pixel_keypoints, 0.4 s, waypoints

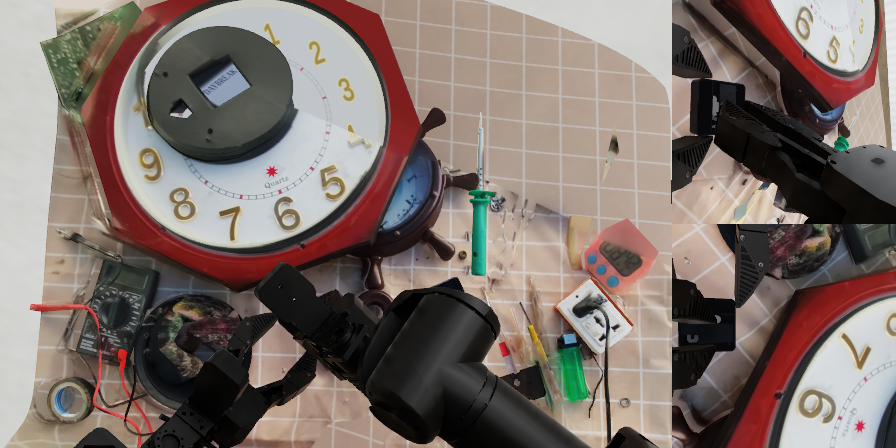R -26 118 1076, -26 -5 97, 66 -74 13, 21. L -58 145 1084, 48 -45 75, 77 62 -12, 55. Camera 1115, 0 -17 -98

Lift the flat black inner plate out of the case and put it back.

R501664507465658506489618506 L403752500473692501436644499
